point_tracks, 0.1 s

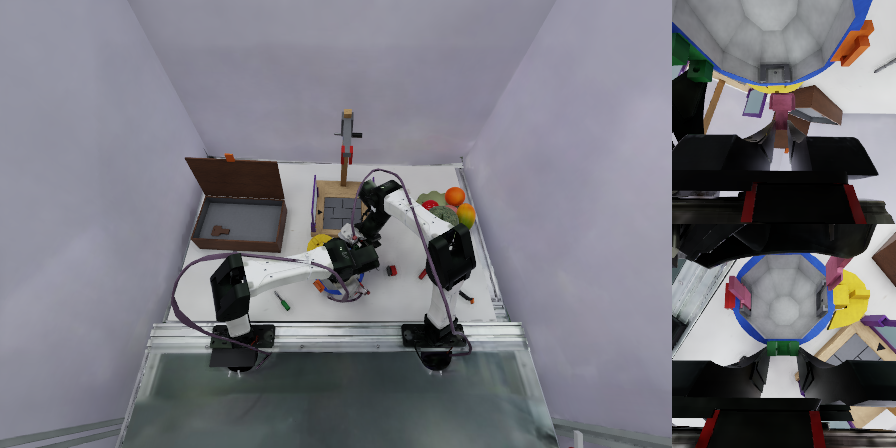R 76 81 926, -49 73 47, -64 -67 37, 44. L -44 93 872, -18 1 98, -74 66 -14, 19. Camera 973, 2 -50 -87
0: (379.0, 222.0, 0.869)
1: (365.2, 255.1, 0.914)
2: (352.3, 241.6, 0.938)
10: (327.6, 257.6, 0.754)
11: (317.3, 257.6, 0.870)
12: (326.6, 249.2, 0.875)

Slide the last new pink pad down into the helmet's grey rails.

0: (379.0, 221.9, 0.869)
1: (360.6, 250.3, 0.922)
2: (356.6, 246.1, 0.930)
10: (328.4, 257.0, 0.758)
11: (320.3, 253.4, 0.875)
12: (325.1, 249.2, 0.877)
